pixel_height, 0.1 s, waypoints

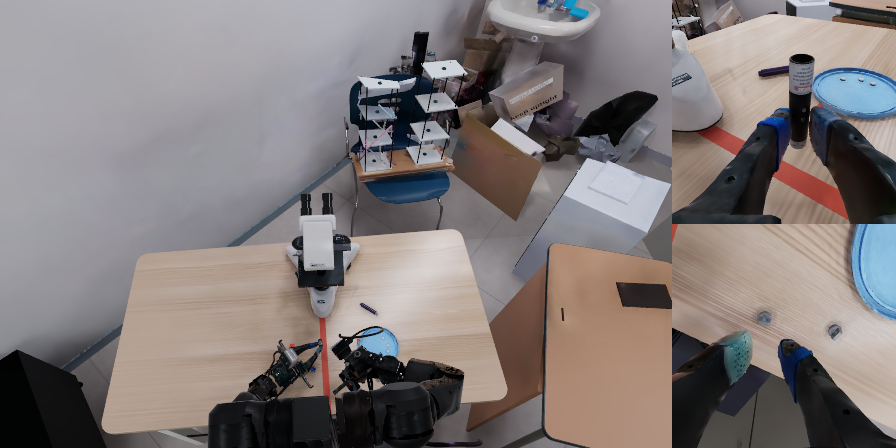R 35 1216 279, -1 100 1, 79 0 61, 20. L -80 1205 372, 80 0 61, 61 0 -80, 12. Camera 1285, -2 83 56, 100 2 0

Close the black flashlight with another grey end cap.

R359384056499500500501 L318347080500499500488
